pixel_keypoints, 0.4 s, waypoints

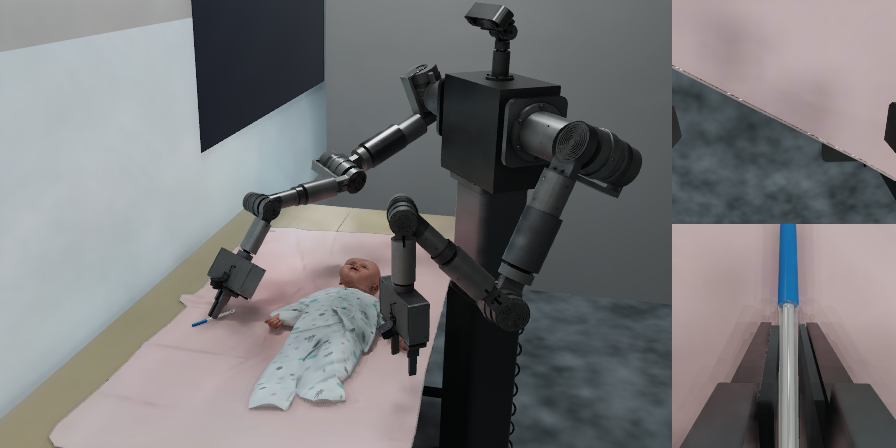R -308 225 1864, -46 88 -10, -65 -26 71, 7. L 139 276 1509, 3 94 34, -32 -32 89, 80. Camera 870, 0 -94 -34

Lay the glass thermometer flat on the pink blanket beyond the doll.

R402571500384637497376629503 L567622500
